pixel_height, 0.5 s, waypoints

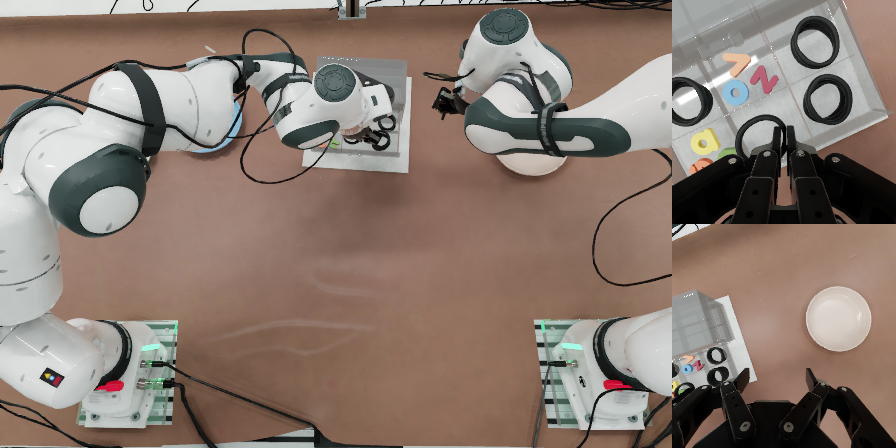R 262 877 537, 8 99 15, 90 -1 -43, 88. L 30 957 554, 15 95 26, 86 0 -51, 7. Camera 1046, -3 95 32, 100 3 0

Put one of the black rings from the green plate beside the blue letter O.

R463124169500500500501 L360139074500500500493
